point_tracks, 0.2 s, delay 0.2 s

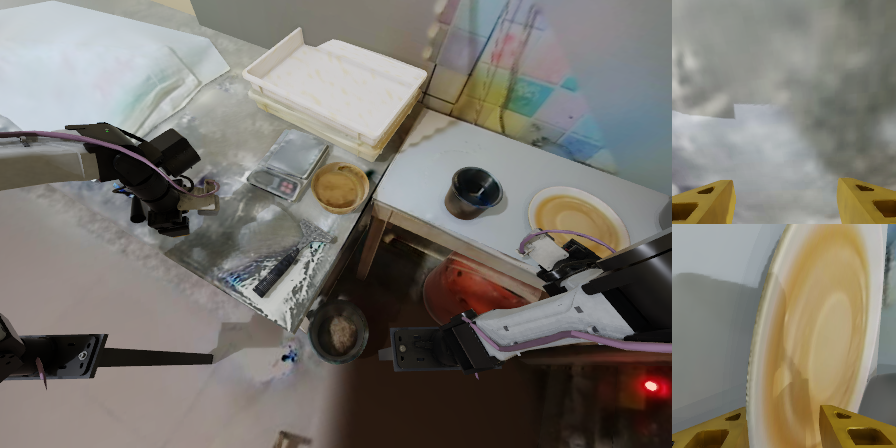R 529 67 631, 50 -33 80, 40 -73 -55, 29. L -357 -12 635, -8 41 91, 22 90 -38, 47. Camera 615, 0 -46 -89
0: (573.4, 277.9, 0.534)
1: (553.9, 259.5, 0.644)
2: (571.9, 245.4, 0.617)
10: (157.1, 192.9, 0.526)
11: (184.1, 231.9, 0.622)
12: (183.8, 206.7, 0.648)

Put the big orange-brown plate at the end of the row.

0: (570.0, 277.1, 0.540)
1: (550.5, 259.1, 0.650)
2: (568.3, 245.3, 0.624)
10: (125.9, 174.1, 0.523)
11: (154.3, 215.4, 0.620)
12: (162.8, 190.4, 0.646)
